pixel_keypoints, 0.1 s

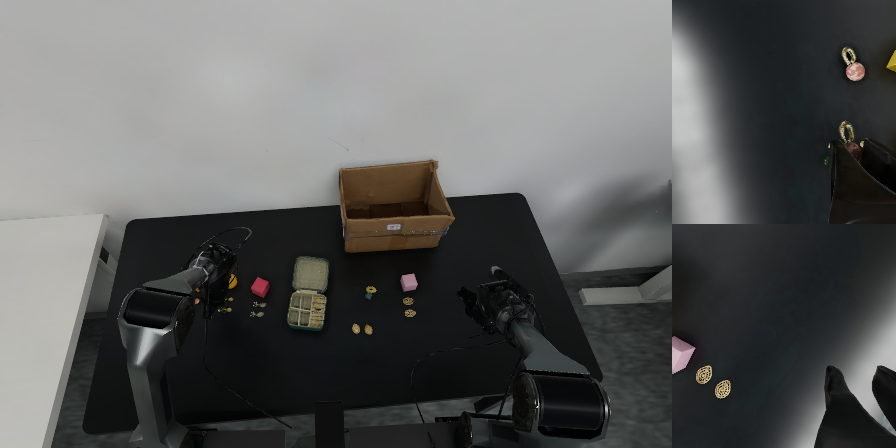R 340 222 948, 19 40 90, 65 63 -42, 26. L -319 202 1059, -29 56 78, 10 -79 60, 14. Camera 1050, 1 -55 -83

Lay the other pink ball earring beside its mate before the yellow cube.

R652626500638633498652651502 L376582505373609500372622504
